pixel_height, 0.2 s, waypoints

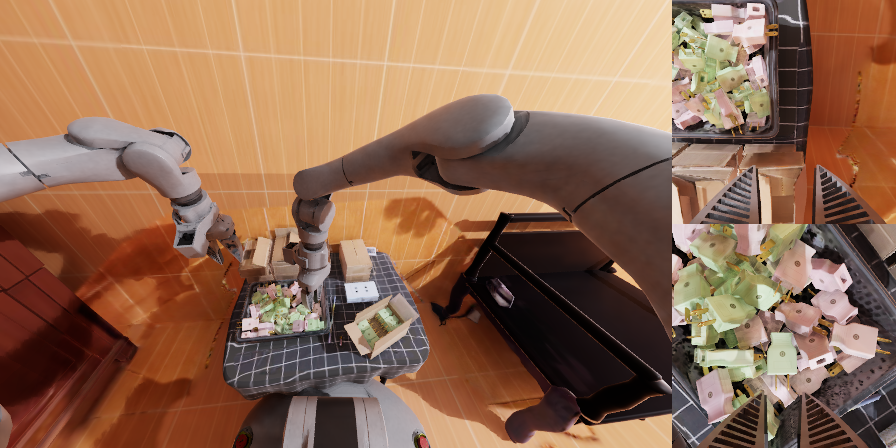R -53 557 378, -2 100 -3, 50 4 87, 27. L -305 423 432, 0 97 26, -99 4 -14, 46. Base. Camera 649, 2 55 83, 100 -4 0

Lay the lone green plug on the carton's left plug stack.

R313304085501499499501 L230258227500500500499
